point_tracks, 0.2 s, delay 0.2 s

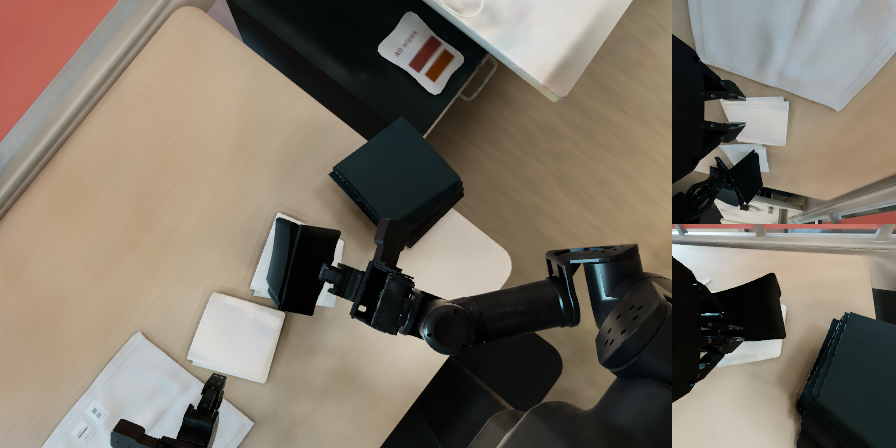R -15 94 1056, -49 -14 86, 79 33 51, 9. L -227 311 1047, 15 -51 85, 23 -82 -53, 35. Camera 1137, 1 -5 -100
0: (361.7, 287.9, 0.953)
1: (322.1, 270.7, 1.048)
2: (334.3, 275.0, 1.063)
10: (193.6, 440.5, 0.945)
11: (218.6, 377.8, 1.032)
12: (215.2, 396.7, 1.061)

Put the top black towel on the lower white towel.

0: (360.9, 286.5, 0.983)
1: (338.7, 275.9, 1.097)
2: (347.7, 279.1, 1.102)
10: (193.7, 440.5, 0.945)
11: (218.7, 377.6, 1.032)
12: (215.2, 396.9, 1.061)
